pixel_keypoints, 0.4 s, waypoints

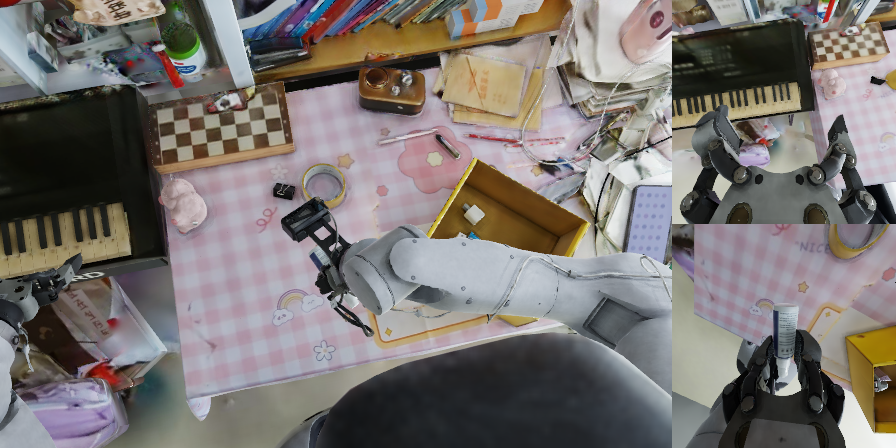R -6 78 890, -31 9 94, 77 -55 31, 30. L -453 51 812, -6 -61 79, 100 -5 3, 121. Camera 1032, 0 -28 -96

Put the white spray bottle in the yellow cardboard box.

R562551496529557505539546493 L167638500
